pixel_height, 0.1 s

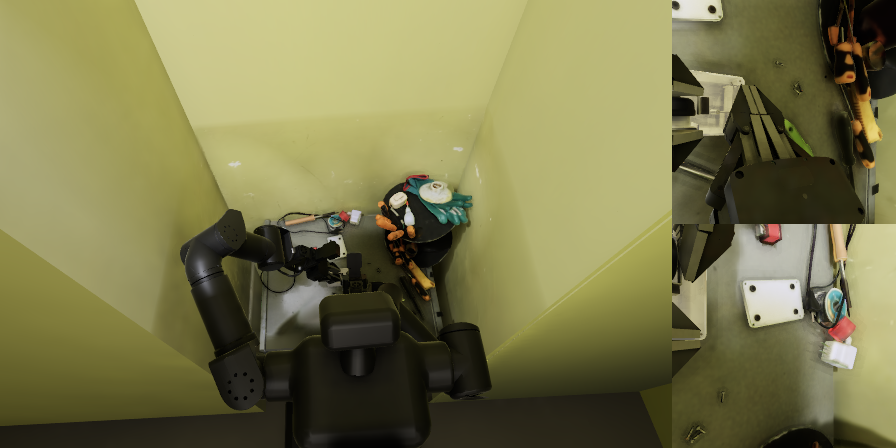R 31 1248 572, -3 69 72, 100 0 5, 2. L -27 1235 561, 61 79 4, 7 -1 -100, 26. Camera 1303, -2 85 53, 100 2 0

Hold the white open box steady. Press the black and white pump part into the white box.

R353273055500500500498 L336275065500501500474
